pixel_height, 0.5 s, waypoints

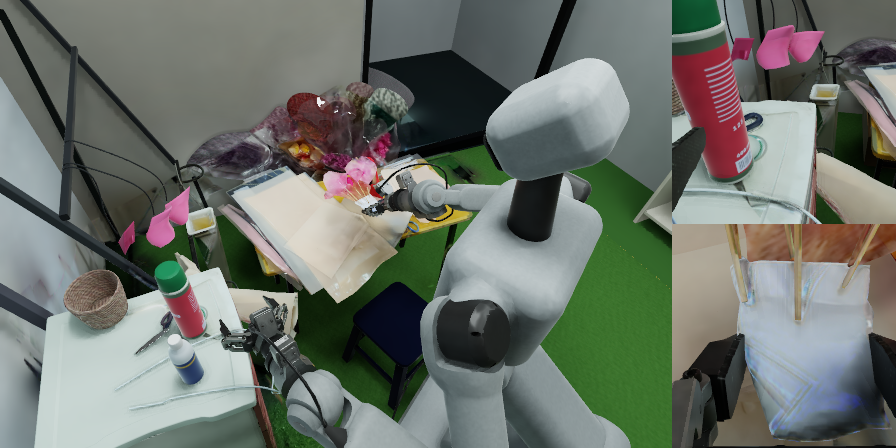R 117 977 1001, -45 71 55, 77 0 64, 63. L -208 787 490, -59 27 77, 80 3 60, 100. Camera 1135, 0 73 69, 100 0 0

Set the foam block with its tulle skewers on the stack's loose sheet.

R356222109500494500459
